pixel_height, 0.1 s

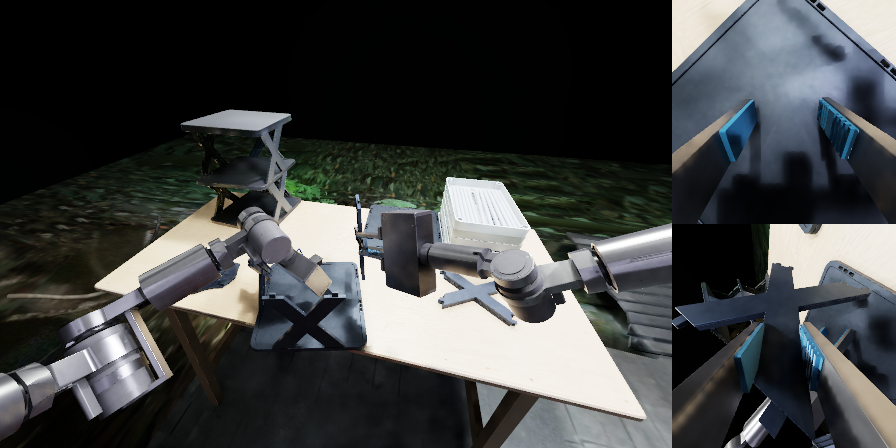R 63 361 485, -54 41 73, 10 90 -43, 29. L -48 518 507, 32 88 34, 73 0 -68, 59. Base. Camera 545, 0 54 84, 100 0 0

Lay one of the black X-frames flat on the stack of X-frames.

R370245177505498492471 L318288025498499502499 B500500500
